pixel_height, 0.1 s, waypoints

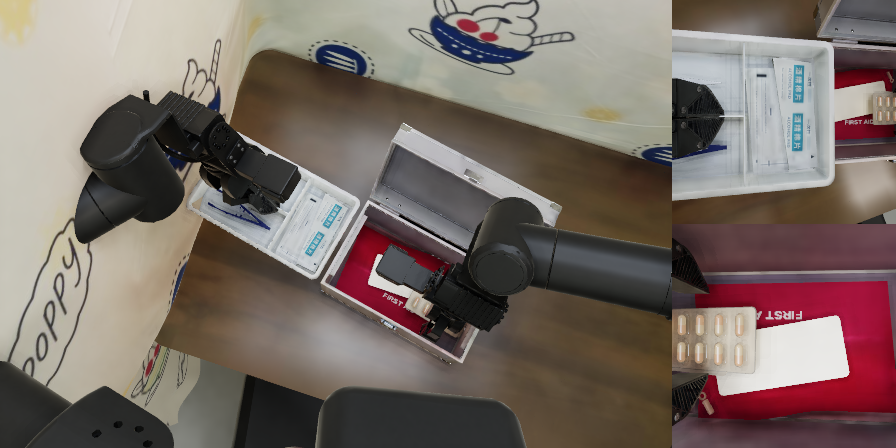R 177 1058 92, 0 100 0, 50 0 87, 70. L -103 937 242, 30 94 -17, -50 0 -87, 2. Camera 1103, 0 98 22, 100 0 0

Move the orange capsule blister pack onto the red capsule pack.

R442306065501501500501 L270203165500499500498
